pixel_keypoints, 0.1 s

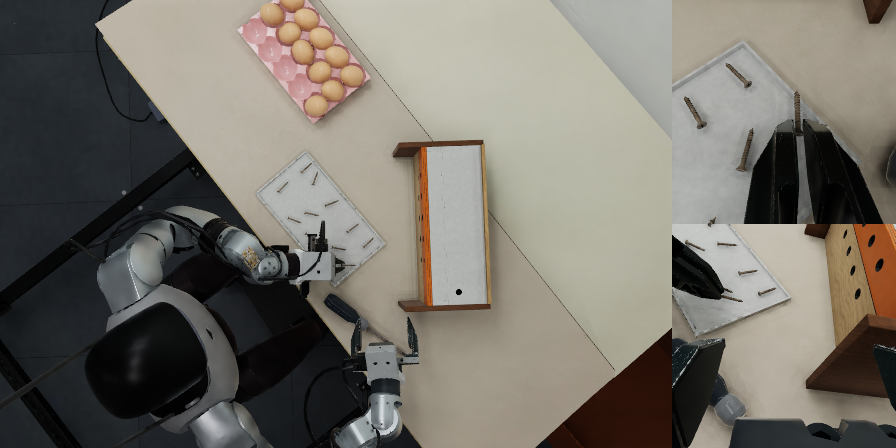R 85 178 1103, 2 -85 53, 99 -8 -15, 82. L 6 79 1183, 80 2 60, 0 100 -4, 5. Camera 1221, 0 -4 -100

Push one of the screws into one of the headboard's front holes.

L468561492521567492521551492
